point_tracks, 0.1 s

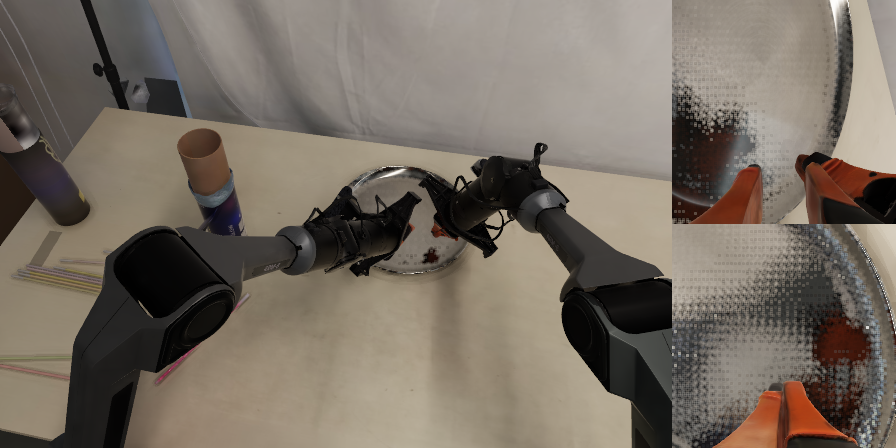R 186 8 835, -23 31 92, 65 75 -9, 0. L 112 14 801, 53 -5 85, 53 -76 -38, 19. Camera 725, 0 -60 -80
0: (473.6, 204.7, 0.724)
1: (436.2, 224.1, 0.836)
2: (443.7, 232.5, 0.834)
10: (368.6, 237.5, 0.699)
11: (408.0, 223.4, 0.793)
12: (394.8, 240.3, 0.808)

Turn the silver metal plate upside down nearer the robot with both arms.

0: (472.8, 212.2, 0.735)
1: (435.4, 232.1, 0.845)
2: (442.8, 240.5, 0.843)
10: (365.1, 242.5, 0.703)
11: (404.0, 229.8, 0.799)
12: (389.8, 246.6, 0.813)
